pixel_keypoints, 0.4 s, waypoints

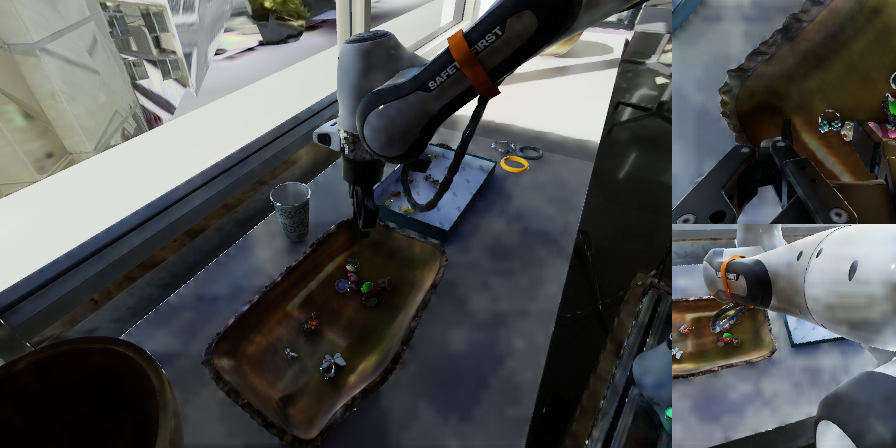R 50 2 722, 2 77 64, 18 63 -76, 49. Camera 574, -4 -75 -66

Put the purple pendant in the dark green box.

R501485408499543420508578422
